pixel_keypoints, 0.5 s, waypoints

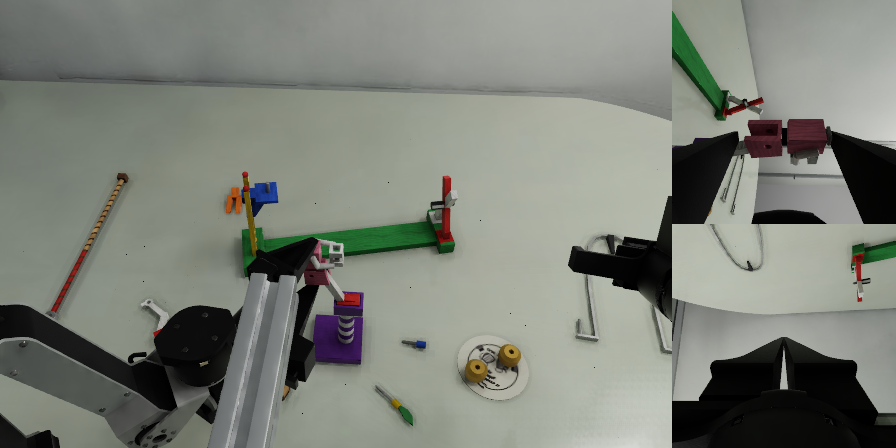R 318 29 566, 18 -21 96, -98 -16 15, 0. L -31 53 650, 55 -60 58, 1 -69 -73, 81. Camera 708, 0 -67 -75

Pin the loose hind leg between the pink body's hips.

R838598516797548515773544515 L405684487467531482471612490
